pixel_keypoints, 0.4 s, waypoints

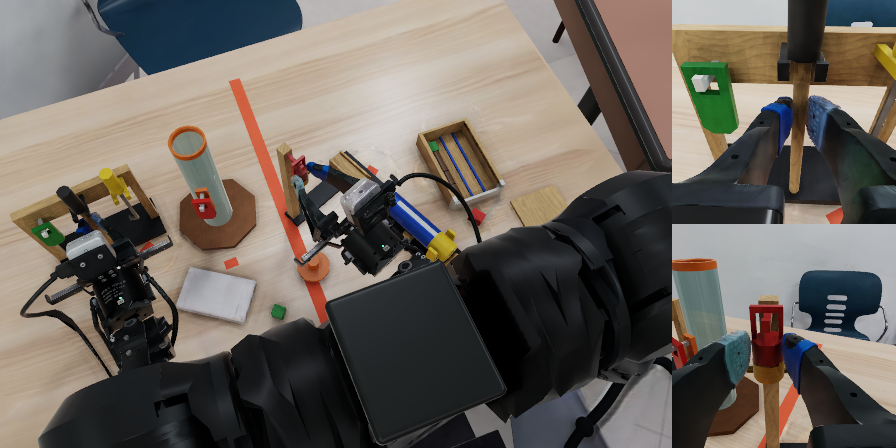R -41 -64 719, -69 -71 17, 72 -63 30, 20. L -330 -6 765, -49 -79 37, 87 -45 21, 8. Camera 798, 0 -42 -91

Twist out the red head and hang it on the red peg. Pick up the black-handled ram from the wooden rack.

R533526505462433509473418501 L287604500262488499248498501
